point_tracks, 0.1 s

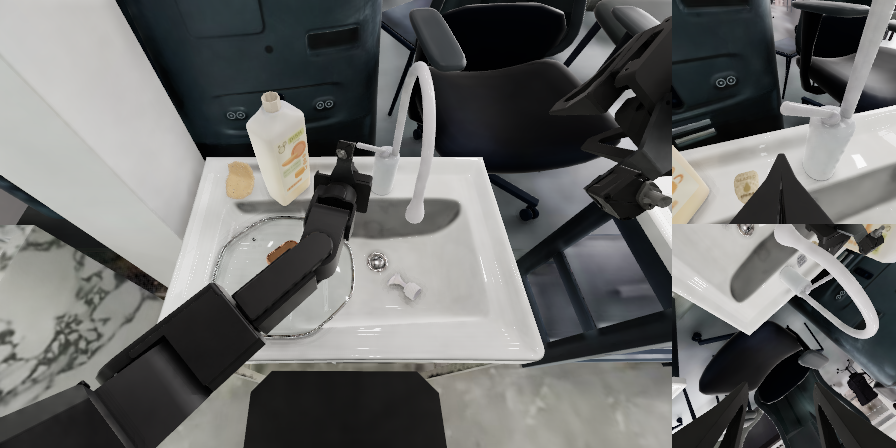R 241 -98 294, -15 -10 98, -75 -64 -17, 49. L 32 -115 597, 25 -67 70, 97 22 -13, 0. Base. Camera 568, 0 -51 -86
0: (774.5, 76.6, 0.176)
1: (601.3, 148.3, 0.300)
2: (558.7, 99.0, 0.288)
10: (337.2, 204.2, 0.513)
11: (356.8, 167.7, 0.596)
12: (347.1, 165.7, 0.598)
base: (0.000, 0.000, 0.000)

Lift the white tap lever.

0: (774.5, 76.6, 0.176)
1: (601.7, 148.7, 0.300)
2: (558.4, 98.7, 0.288)
10: (337.1, 203.3, 0.513)
11: (356.7, 166.7, 0.595)
12: (346.9, 164.8, 0.598)
